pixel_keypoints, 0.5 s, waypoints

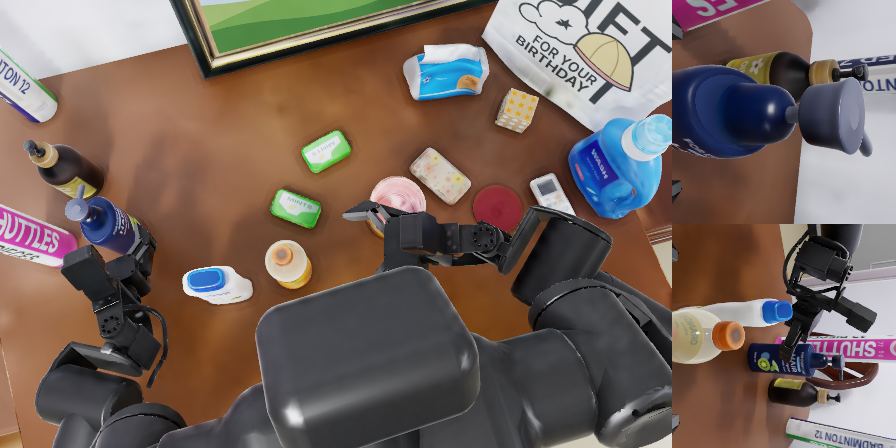R 9 41 838, -91 7 41, 2 -98 20, 95. L -368 25 948, -36 -66 65, 91 -41 8, 89. Camera 1060, 0 -21 -98

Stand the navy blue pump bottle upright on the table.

R586535500505603500507482501 L283577524293487520255513524
